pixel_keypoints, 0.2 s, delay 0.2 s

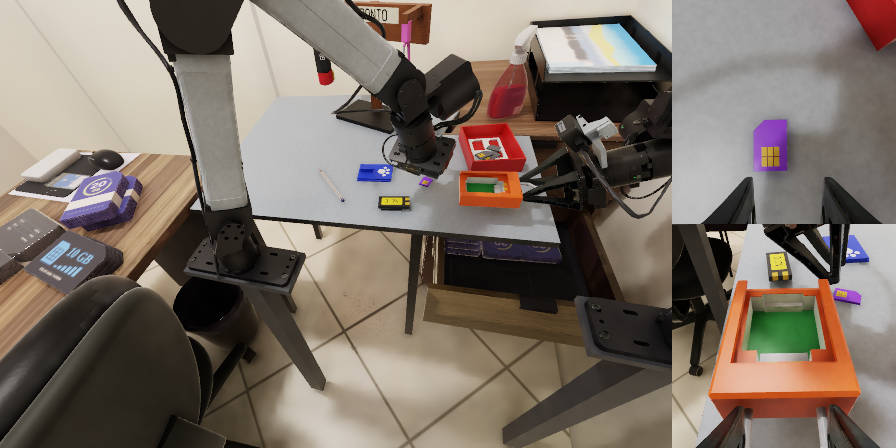R 333 -63 520, -82 20 54, 25 -73 64, 40. L 185 -106 612, 40 30 86, 80 34 -49, 33. Camera 438, -14 -67 -73

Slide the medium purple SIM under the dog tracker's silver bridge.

R785414500694451525692440476 L579374506602427506575415508
